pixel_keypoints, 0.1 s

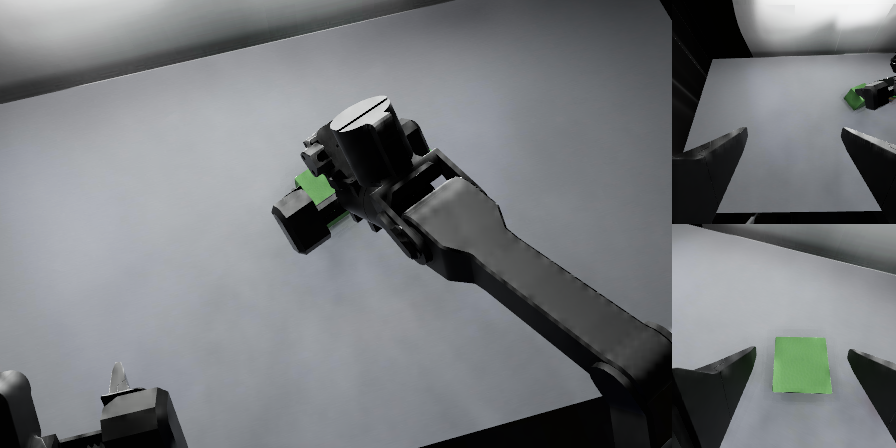R -9 -59 729, -43 -25 87, 79 -56 23, 86. L -206 124 450, -18 -43 88, 97 -21 10, 86. Camera 744, 0 -37 -93

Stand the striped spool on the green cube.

R543450477456459479530383481
